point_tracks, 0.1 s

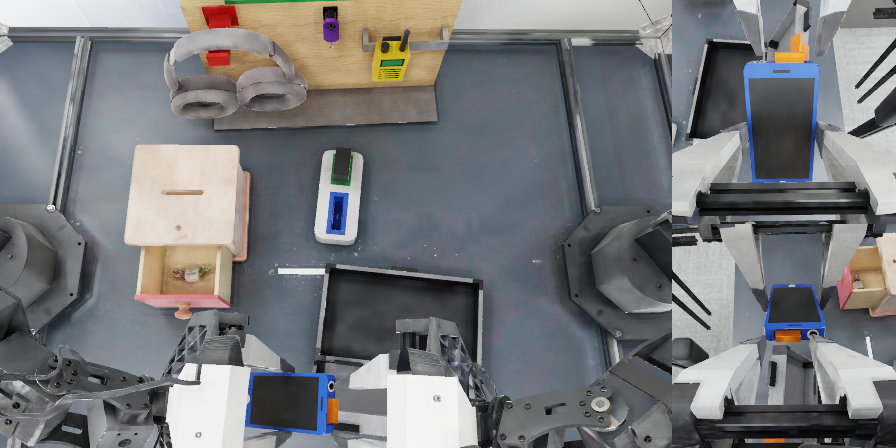R 8 164 448, -77 16 61, 3 -95 29, 35. L -55 168 488, 73 23 64, -3 95 -30, 52. Camera 792, 1 -30 -96
0: (474.3, 422.3, 0.375)
1: (343.8, 446.6, 0.440)
2: (345.7, 378.9, 0.456)
10: (156.4, 400.2, 0.411)
11: (275.0, 442.2, 0.477)
12: (280.1, 361.9, 0.498)

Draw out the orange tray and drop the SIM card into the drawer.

0: (470.6, 419.8, 0.376)
1: (341.3, 445.4, 0.441)
2: (342.9, 377.6, 0.458)
10: (156.2, 400.4, 0.410)
11: (275.4, 433.2, 0.479)
12: (279.3, 370.4, 0.496)
